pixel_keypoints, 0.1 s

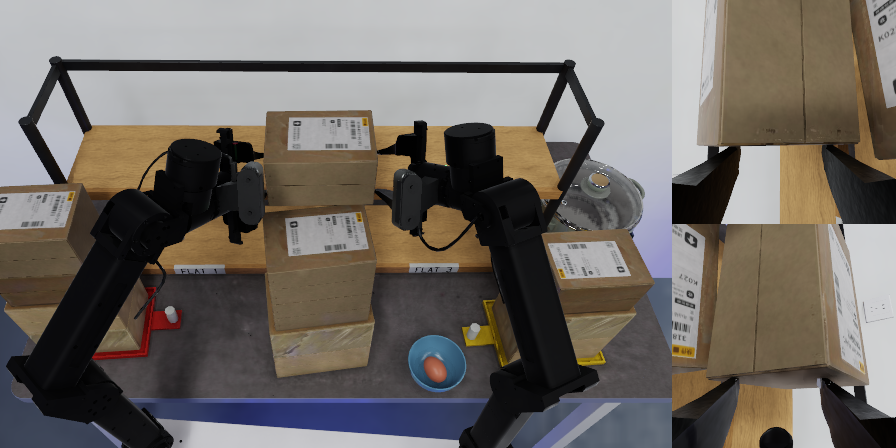R 72 -82 845, -66 -22 72, 0 -95 -30, 59. L -119 -78 838, 46 -34 82, 1 92 38, 58. Camera 1084, 2 -61 -79

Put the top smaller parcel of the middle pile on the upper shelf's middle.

R594427527529450512529373508 L386441531444450515443376512
